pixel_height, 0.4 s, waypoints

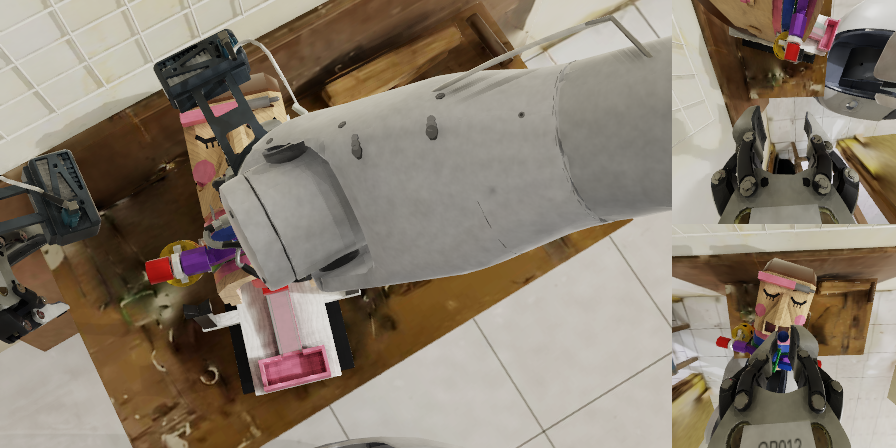R -72 766 264, -23 87 44, 88 -1 48, 14. L -252 762 152, 32 93 16, 47 -1 -88, 54. Camera 1114, 0 97 26, 100 0 0

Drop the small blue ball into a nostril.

R256166335499500501486 L045282352500500500501
